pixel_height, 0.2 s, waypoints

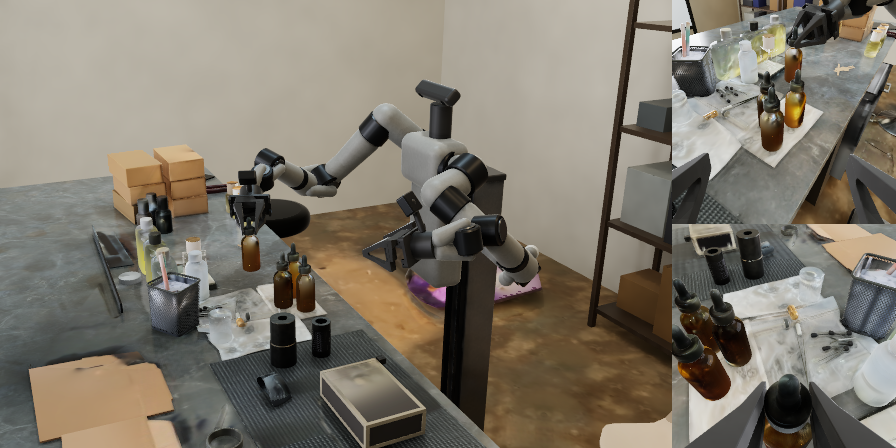R -207 615 1643, 6 42 -91, -100 1 -5, 28. L 88 569 1424, -83 22 51, 52 0 85, 89. Base. Camera 758, 0 34 94, 100 0 0

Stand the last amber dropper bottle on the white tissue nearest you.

R271246118500475501487 L378246188501500501501 B500500500
